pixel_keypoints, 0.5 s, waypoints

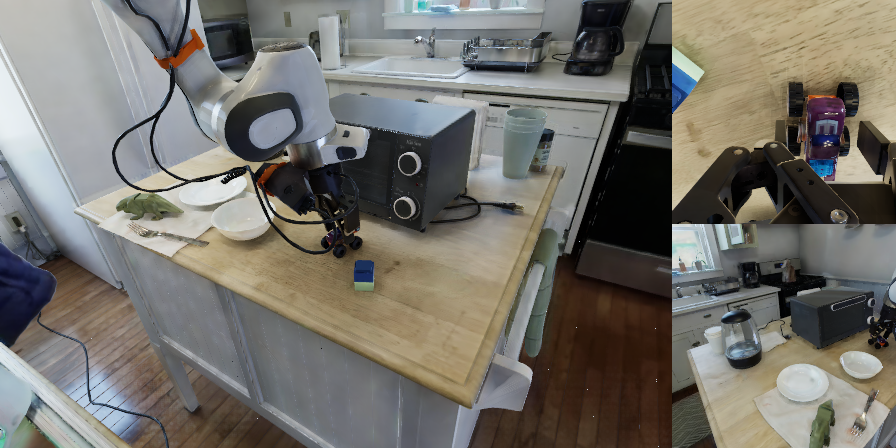R 6 16 727, 23 76 61, -60 -39 70, 57. Camera 442, -6 -84 -53

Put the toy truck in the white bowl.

R490438503508516532502510477
